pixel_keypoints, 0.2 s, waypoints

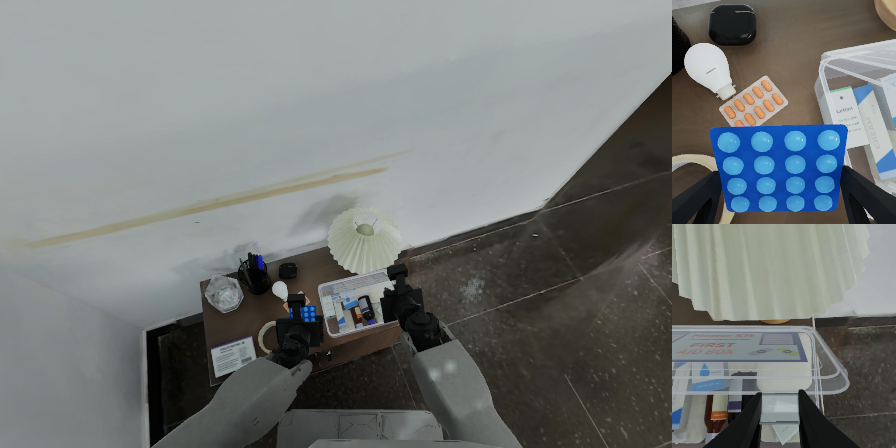R 145 174 875, -16 -24 96, 97 -22 11, 22. L -90 262 906, 1 -14 99, 100 -5 -2, 73. Base. Camera 1020, -1 -51 -86

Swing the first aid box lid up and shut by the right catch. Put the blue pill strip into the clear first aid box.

R570623498548595500560591499 L465690497486650494455649495 B500500501
